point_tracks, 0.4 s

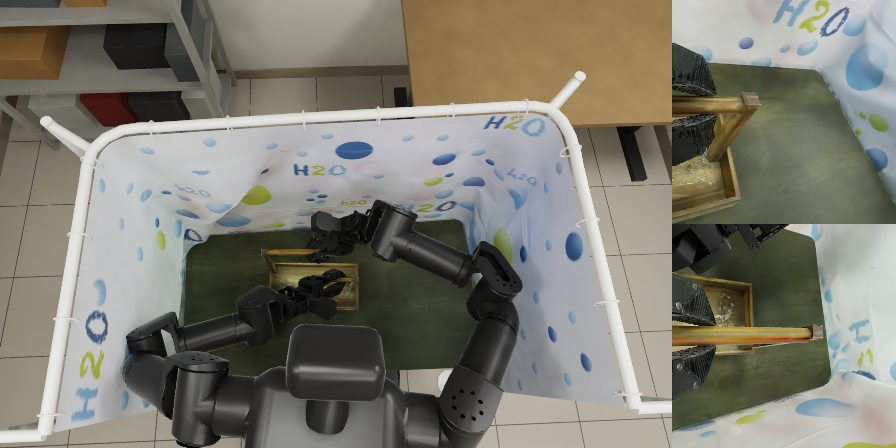R -78 83 1272, -64 32 70, 0 -91 42, 18. L 20 169 1350, 65 -19 73, -1 97 26, 16. Camera 1506, 1 -32 -95
0: (335.6, 240.5, 1.188)
1: (309.0, 258.7, 1.264)
2: (309.3, 246.6, 1.279)
10: (315.7, 290.4, 1.262)
11: (342.3, 284.2, 1.355)
12: (342.4, 273.2, 1.346)

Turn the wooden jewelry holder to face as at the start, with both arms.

0: (326.6, 238.7, 1.201)
1: (303.2, 259.7, 1.276)
2: (301.8, 252.8, 1.284)
10: (317.7, 292.1, 1.271)
11: (340.6, 278.1, 1.366)
12: (339.4, 272.0, 1.360)
